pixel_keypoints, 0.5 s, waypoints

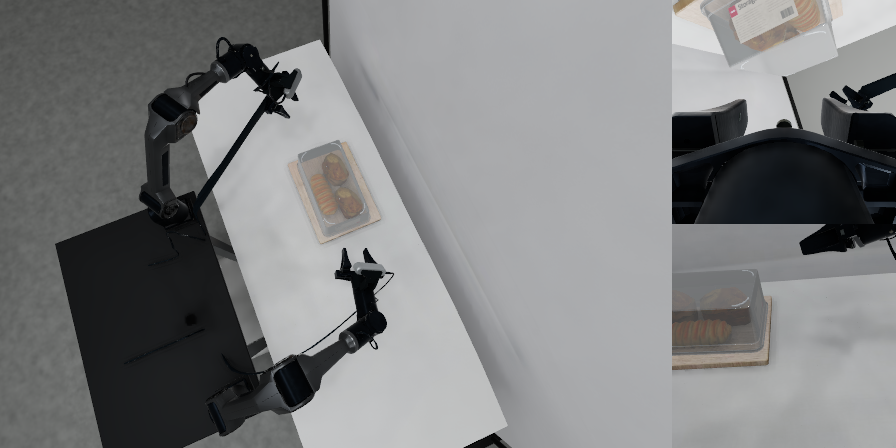R 57 86 981, -15 -81 57, -95 -4 -31, 60. L -149 -384 1080, 46 34 82, 38 -91 16, 60. Camera 1183, 0 -22 -98

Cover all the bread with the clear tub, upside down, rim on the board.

done
